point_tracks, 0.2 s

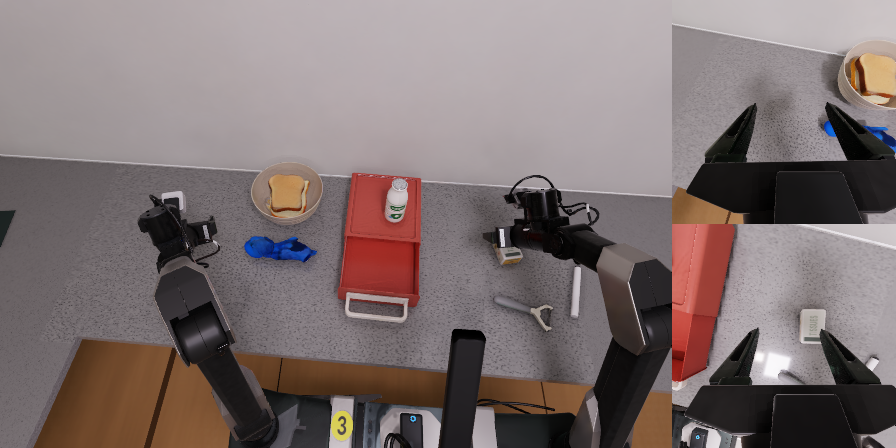R 403 23 1004, -12 -3 99, 99 -12 12, 80. L -338 -2 969, -15 -38 91, 98 -15 10, 94. Camera 1002, -1 -53 -85
0: (532.7, 236.3, 0.885)
1: (483.7, 235.9, 0.998)
2: (522.8, 231.0, 1.010)
10: (180.7, 244.9, 0.860)
11: (215.4, 219.3, 0.975)
12: (165.5, 226.8, 0.964)

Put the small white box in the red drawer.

0: (544.4, 244.6, 0.913)
1: (496.9, 242.6, 1.029)
2: (535.9, 237.9, 1.037)
10: (180.9, 244.8, 0.860)
11: (215.7, 219.2, 0.975)
12: (165.5, 226.8, 0.964)
